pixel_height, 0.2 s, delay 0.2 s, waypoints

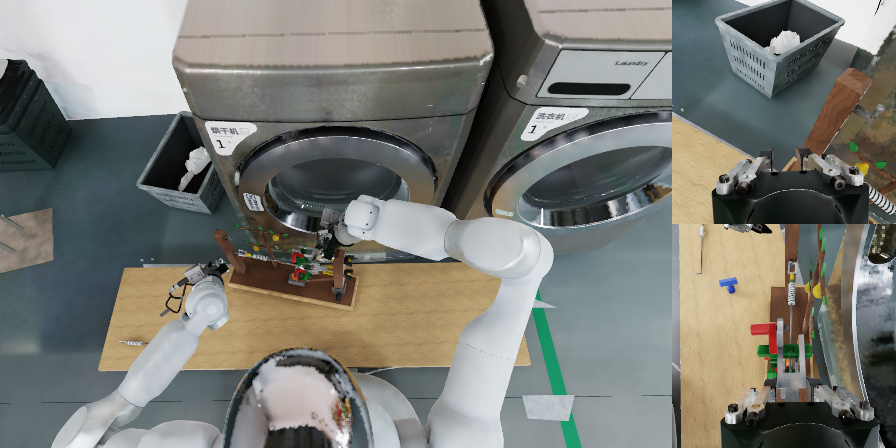R -83 1064 467, -47 88 8, 17 0 99, 30. L -399 1129 477, -24 70 68, 86 -18 48, 25. Camera 1491, -2 88 47, 100 2 0

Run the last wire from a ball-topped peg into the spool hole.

R315254427499499501470 L200267333493485497505
